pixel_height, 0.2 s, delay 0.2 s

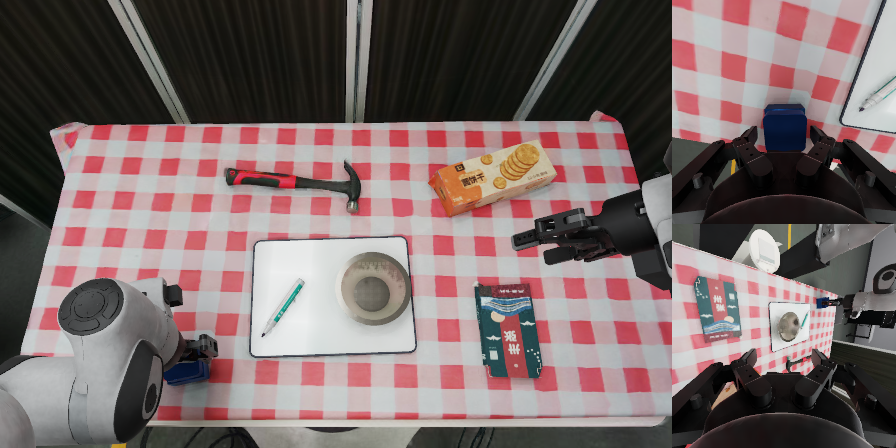R 274 648 235, -67 74 0, -74 -67 0, 85. L -271 846 108, 0 100 -6, 98 1 20, 82. Camera 897, -1 92 39, 100 1 0

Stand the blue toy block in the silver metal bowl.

R534250249500500500501 L179360063501499499432
